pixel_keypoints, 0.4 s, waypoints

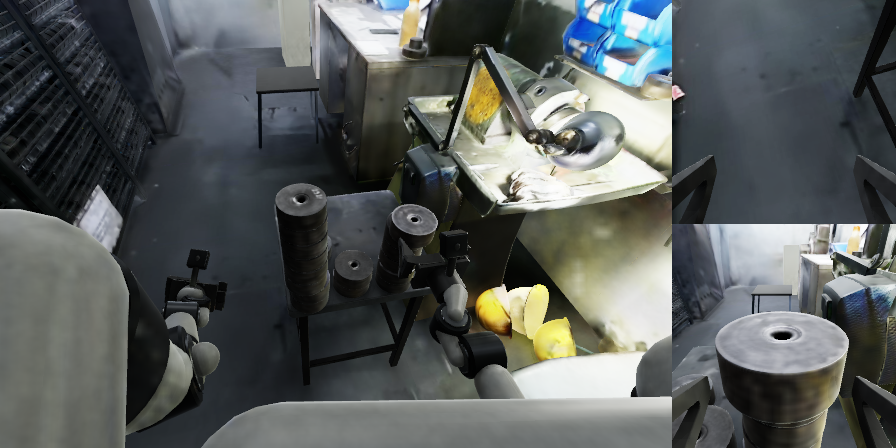R 178 35 687, -21 -68 70, 98 -12 17, 88. L -345 163 857, -15 -5 99, 98 15 16, 89. Base. Camera 723, 4 -72 -69

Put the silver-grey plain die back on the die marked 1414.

R614603488563533483613528494 B500500500
